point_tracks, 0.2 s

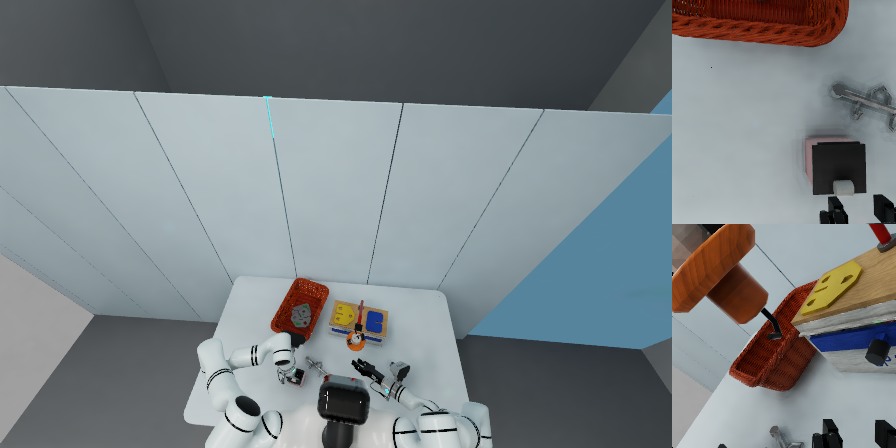R 94 602 1141, -73 -22 65, 61 22 76, 37. L -177 624 1071, -2 68 73, 97 19 -16, 33. Camera 1340, 2 -68 -73
0: (380.8, 379.4, 1.063)
1: (353.9, 364.0, 1.120)
2: (361.1, 361.6, 1.163)
10: (289.2, 368.7, 0.984)
11: (298.7, 378.9, 1.067)
12: (286.5, 375.1, 1.076)

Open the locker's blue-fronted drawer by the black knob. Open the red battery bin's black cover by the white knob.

0: (381.2, 376.1, 1.073)
1: (355.9, 358.3, 1.134)
2: (362.5, 358.2, 1.175)
10: (289.4, 368.7, 0.984)
11: (298.9, 379.0, 1.067)
12: (286.4, 375.1, 1.076)
